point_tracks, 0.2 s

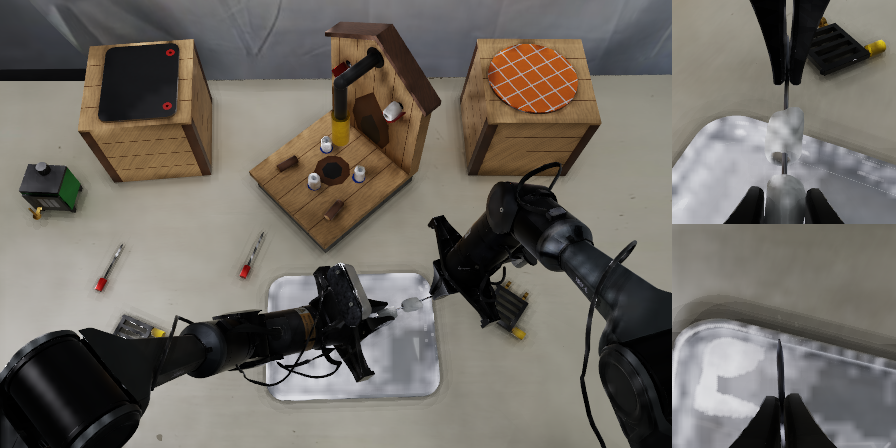R 153 97 814, -27 53 80, 36 83 -43, 2. L 64 129 800, 79 -3 61, 36 83 -43, 14. Camera 852, -1 -45 -89
0: (480.4, 250.1, 0.717)
1: (437.9, 284.2, 0.818)
2: (444.4, 297.2, 0.809)
10: (312.4, 326.3, 0.727)
11: (385.8, 325.2, 0.793)
12: (376.3, 303.7, 0.808)

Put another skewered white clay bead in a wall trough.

0: (480.4, 250.2, 0.718)
1: (438.1, 284.8, 0.818)
2: (444.2, 296.9, 0.810)
10: (299.3, 331.0, 0.725)
11: (373.5, 328.2, 0.791)
12: (365.3, 309.1, 0.804)
